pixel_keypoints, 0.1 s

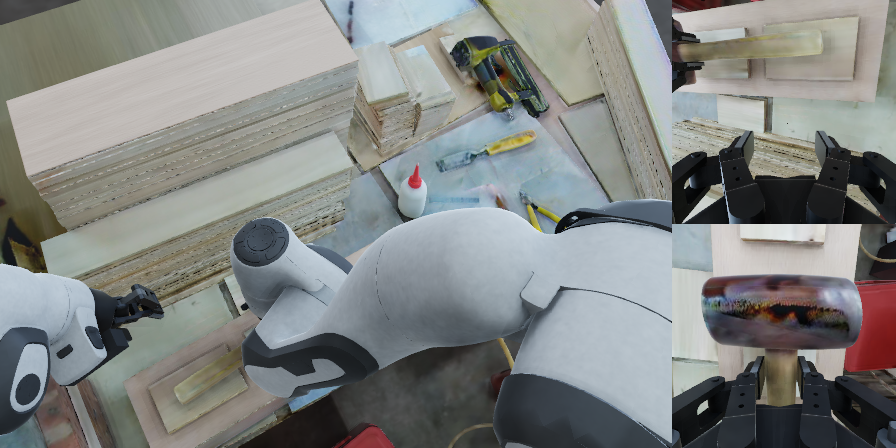R -90 173 956, 0 47 88, 55 74 -39, 28. L -303 153 856, 27 25 93, -81 58 8, 55. Camera 1097, 0 -47 -88

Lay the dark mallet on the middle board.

R430627501435655495440669506 L251637500285669500325626500
